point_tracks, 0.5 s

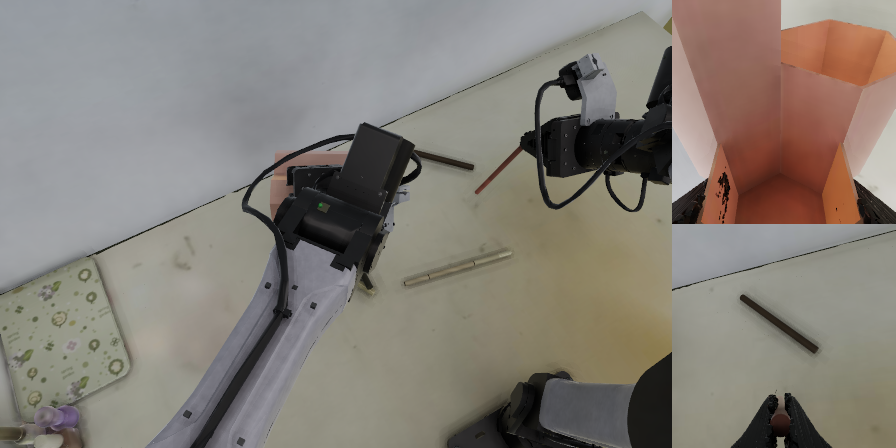R 260 -109 634, -45 -18 88, 89 -20 41, 6. L -43 -32 613, -32 -23 92, 0 97 24, 54. Camera 700, 0 -41 -91
0: (616.9, 145.7, 0.529)
1: (523.1, 143.6, 0.628)
2: (537.4, 141.0, 0.639)
10: (331.8, 219.5, 0.503)
11: (303.0, 226.8, 0.622)
12: (302.1, 170.4, 0.604)

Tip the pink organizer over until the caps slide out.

0: (616.9, 145.8, 0.529)
1: (524.9, 143.2, 0.630)
2: (535.7, 141.2, 0.638)
10: (335.6, 202.2, 0.526)
11: (351.4, 207.2, 0.648)
12: (336.0, 164.5, 0.637)
